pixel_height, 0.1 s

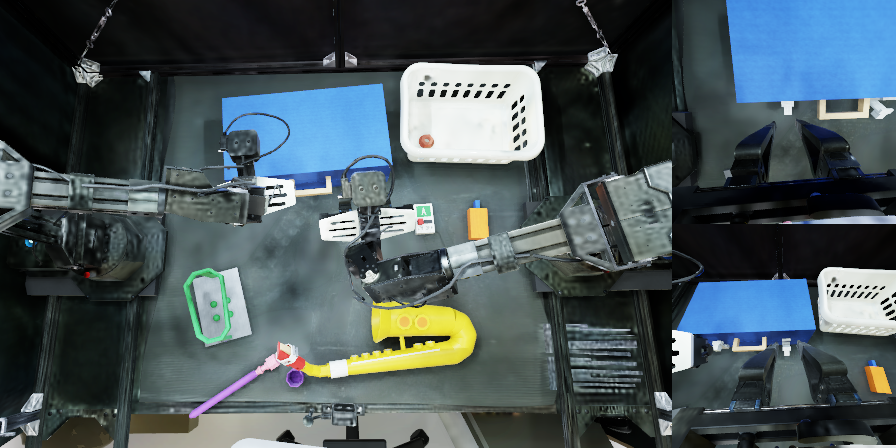R 29 696 221, -7 56 82, 100 0 9, 28. L -166 766 226, -6 93 37, 99 2 11, 29. Camera 860, -2 98 22, 100 2 0

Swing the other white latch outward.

R361188163500500500501 L259197092500500500499
